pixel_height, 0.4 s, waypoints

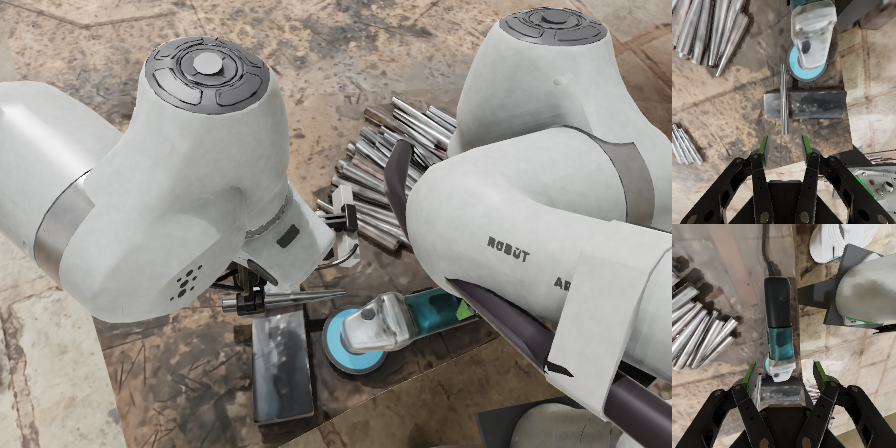R 185 549 193, 7 98 -19, 34 -20 -92, 87. L -55 550 192, 0 100 -1, 13 -1 -99, 57. Camera 703, 7 90 44, 100 -8 0

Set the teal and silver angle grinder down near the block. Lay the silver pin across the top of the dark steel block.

R448283152500500500501 L253277155500500500501
